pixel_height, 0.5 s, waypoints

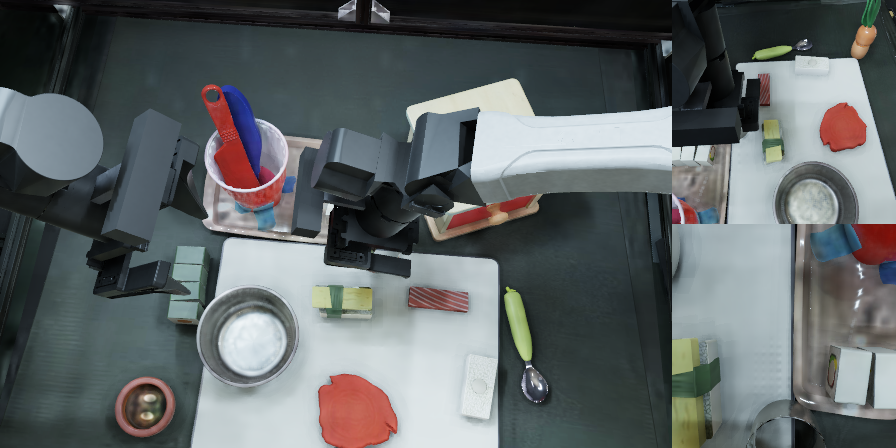R 60 743 249, -30 95 3, 8 0 100, 67. L -144 567 182, 73 68 -11, -14 0 -99, 74. Camera 796, 0 94 35, 100 0 0

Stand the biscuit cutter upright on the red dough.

R380248036500500501499 L186251229
